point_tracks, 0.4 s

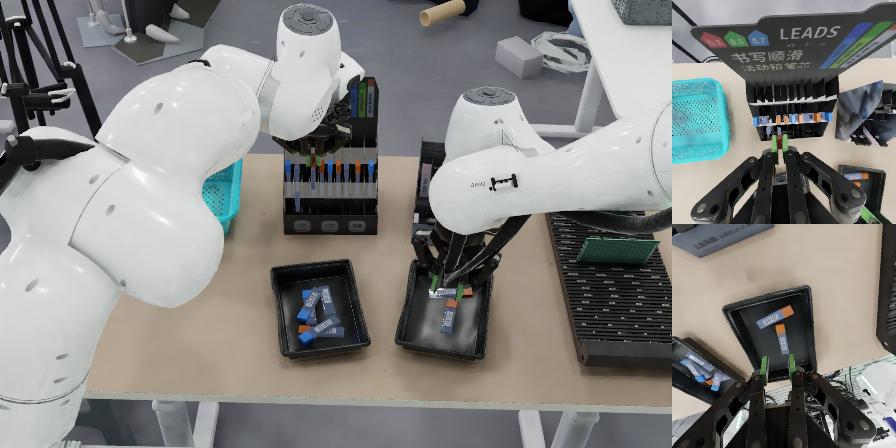R 178 100 1208, -6 77 63, 92 30 -27, 30. L -40 -115 1321, 0 46 89, 100 0 -1, 6. Camera 968, 0 -74 -68
0: (461.2, 228.7, 1.132)
1: (433.6, 282.0, 1.215)
2: (463.6, 292.0, 1.202)
10: (310.8, 117.0, 1.214)
11: (320.7, 157.5, 1.321)
12: (305.5, 157.4, 1.321)

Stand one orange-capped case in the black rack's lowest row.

0: (460.4, 237.9, 1.129)
1: (436.4, 290.0, 1.214)
2: (467.7, 296.7, 1.204)
10: (310.9, 116.8, 1.214)
11: (318.9, 157.3, 1.321)
12: (307.3, 157.2, 1.321)
